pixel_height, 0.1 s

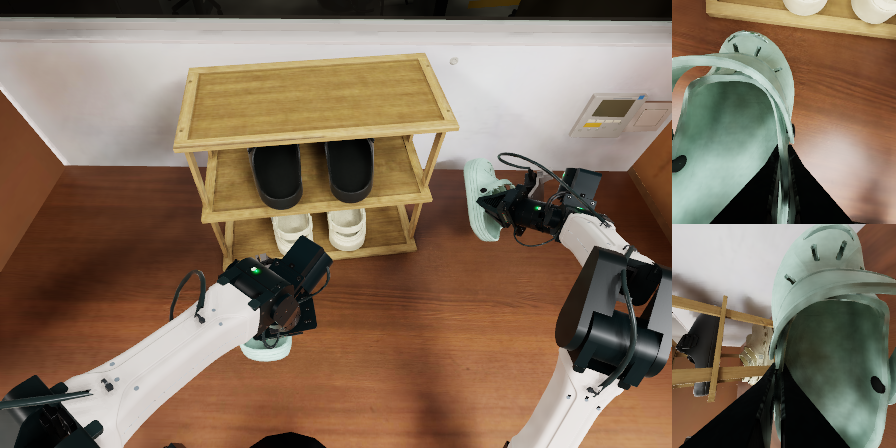R 326 651 540, -59 45 67, 54 84 -8, 5. L -88 660 271, -2 96 27, 98 -3 19, 6. Camera 786, 0 80 59, 100 0 0

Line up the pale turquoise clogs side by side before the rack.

R484203134499500500495 L328329092521501510494
